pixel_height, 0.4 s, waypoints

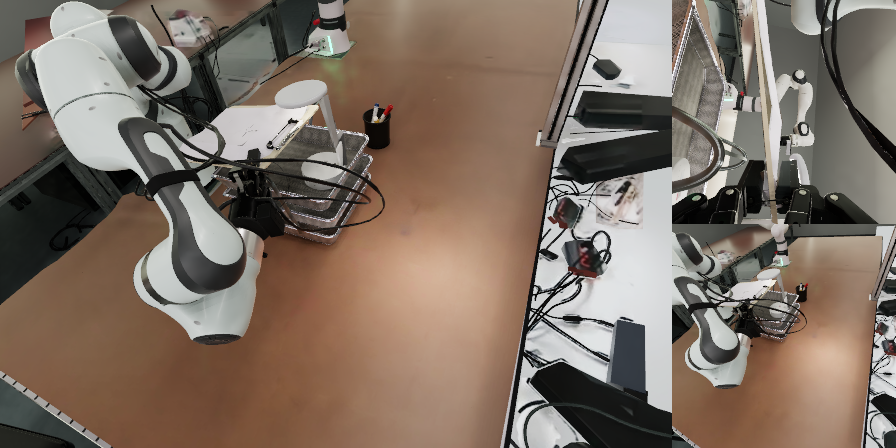R -215 449 598, -1 -13 99, -17 -98 -13, 10. Camera 739, -9 74 67, 99 12 0

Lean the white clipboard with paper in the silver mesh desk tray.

R278145302491491490490
